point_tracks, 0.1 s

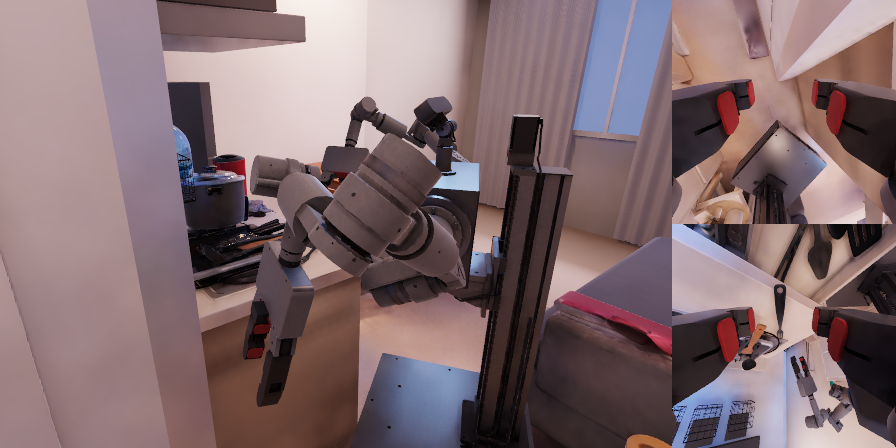R -16 -30 1502, -23 92 -31, 93 12 -34, 106. L -165 324 872, -27 88 39, -35 -47 81, 106. Base. Head -13 40. Camera 753, 0 -94 -34
0: (339.1, 187.2, 1.539)
1: (316.2, 214.1, 1.523)
2: (347.7, 217.9, 1.480)
10: (271.0, 330.9, 0.824)
11: (254.0, 352.8, 0.922)
12: (265.7, 398.0, 0.821)
base: (0.000, 0.000, 0.000)
head: (-0.221, 0.699)

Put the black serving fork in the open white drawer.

0: (337.9, 187.3, 1.534)
1: (314.6, 214.2, 1.522)
2: (345.8, 218.4, 1.475)
head: (-0.219, 0.698)
